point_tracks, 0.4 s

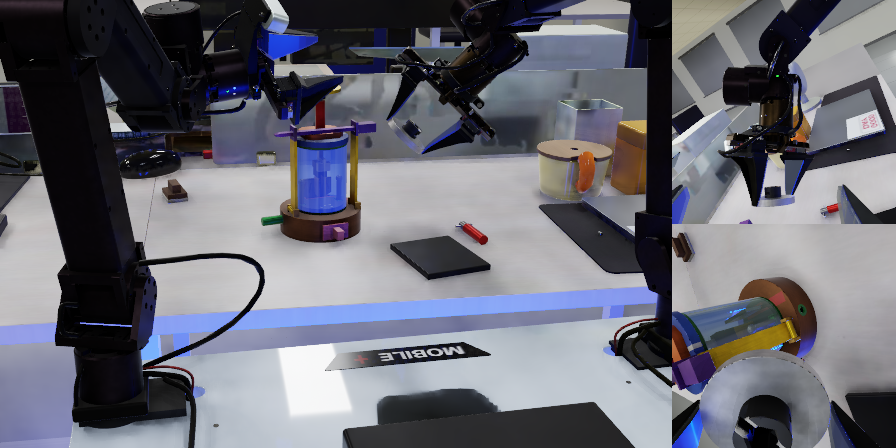R 106 -132 1185, -67 63 40, 72 68 13, 66. L -18 -199 1015, 92 -22 31, 37 71 -60, 79. Camera 437, 1 -94 -35
0: (472.2, 71.5, 1.138)
1: (389.0, 110.1, 1.180)
2: (431.8, 151.9, 1.191)
10: (225.7, 77.0, 0.977)
11: (336.1, 85.2, 0.985)
12: (306.5, 37.0, 1.044)

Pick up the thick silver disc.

0: (455.7, 40.1, 1.078)
1: (363.8, 63.7, 1.088)
2: (378.0, 95.4, 1.095)
10: (225.6, 77.0, 0.977)
11: (336.1, 85.3, 0.985)
12: (306.4, 36.7, 1.044)
